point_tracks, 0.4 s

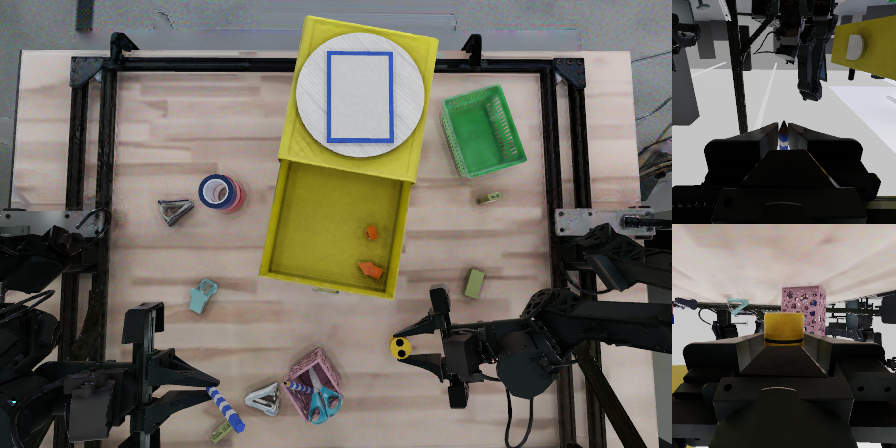R 112 205 613, -94 18 30, 17 98 -5, 35. L -150 193 430, 100 0 1, 0 -100 9, 9. Camera 699, 2 -8 -100
0: (478.1, 340.6, 0.577)
1: (399.8, 330.0, 0.615)
2: (405.6, 362.7, 0.612)
10: (105.6, 388.2, 0.429)
11: (208.8, 375.4, 0.431)
12: (207.9, 400.7, 0.429)

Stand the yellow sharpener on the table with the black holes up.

0: (461.3, 332.1, 0.587)
1: (389.1, 340.4, 0.632)
2: (397.9, 360.3, 0.632)
10: (105.6, 388.1, 0.429)
11: (208.7, 379.1, 0.431)
12: (208.1, 396.7, 0.429)
